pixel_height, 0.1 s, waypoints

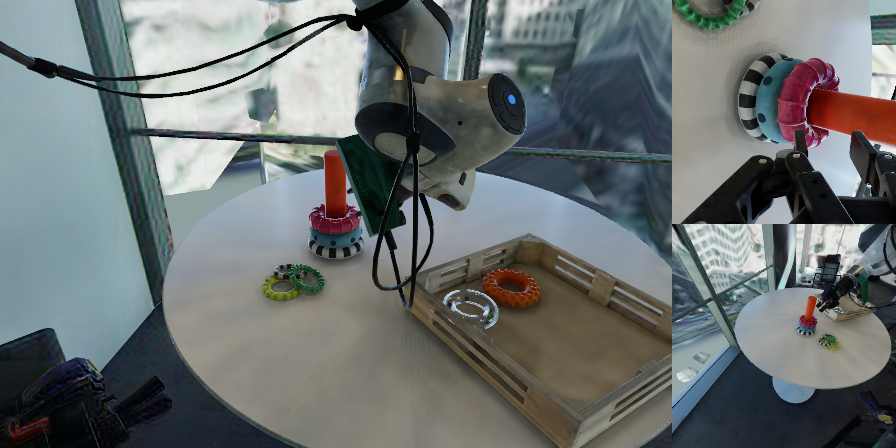R 37 334 698, -42 64 64, -32 -77 55, 38. Camera 458, 0 48 88, 100 0 0

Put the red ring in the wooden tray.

R355212104498497495501
